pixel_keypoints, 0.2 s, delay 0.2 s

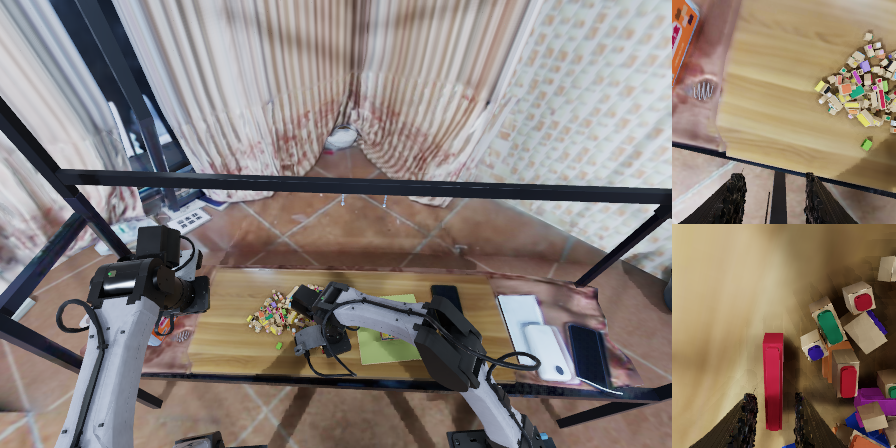R -6 331 809, 1 68 74, -31 -70 65, 21. L -301 168 643, -7 36 93, 98 -13 12, 31. Camera 843, 1 -67 -74

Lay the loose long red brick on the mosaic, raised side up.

R496655504500695499495670506 L338604500373613499352618501
